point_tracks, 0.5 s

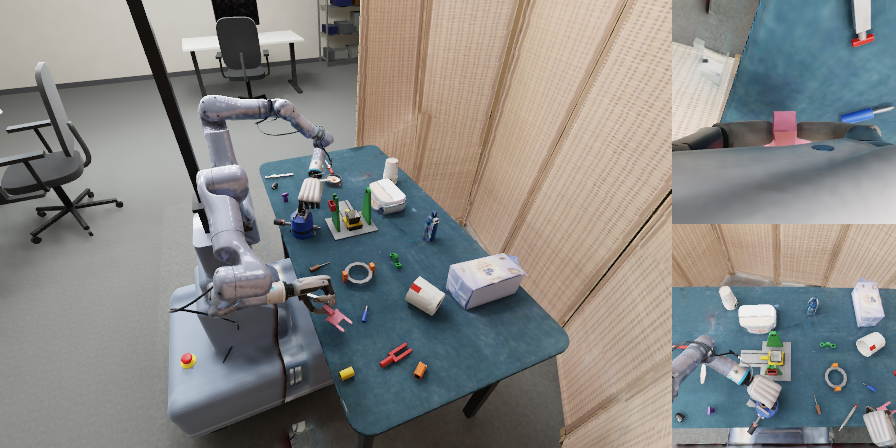R -25 258 942, 36 88 30, 70 -47 54, 15, tips -6 111 104, -24 129 132, -28 82 82, -48 88 81, -64 89 70. L -132 -50 1258, -25 73 64, -17 62 -77, 24, tips -17 108 105, -2 130 135, 8 89 66, 27 85 67, 45 85 61. Camera 873, -1 -76 -65
0: (312.1, 277.1, 0.907)
1: (323.4, 314.4, 0.933)
2: (331.7, 307.1, 0.952)
3: (-0.006, 0.111, 0.104)
4: (-0.024, 0.129, 0.132)
5: (-0.028, 0.082, 0.082)
6: (-0.048, 0.088, 0.081)
7: (-0.064, 0.089, 0.070)
10: (308.8, 187.2, 1.181)
11: (301.5, 214.6, 1.241)
12: (304.2, 208.1, 1.275)
13: (-0.017, 0.108, 0.105)
14: (-0.002, 0.130, 0.135)
15: (0.008, 0.089, 0.066)
16: (0.027, 0.085, 0.067)
17: (0.045, 0.085, 0.061)

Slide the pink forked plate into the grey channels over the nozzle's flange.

0: (312.1, 277.1, 0.907)
1: (325.2, 312.8, 0.937)
2: (329.9, 308.7, 0.948)
3: (-0.006, 0.111, 0.105)
10: (308.9, 187.7, 1.183)
11: (302.5, 213.3, 1.252)
12: (303.7, 210.3, 1.267)
14: (-0.002, 0.129, 0.134)
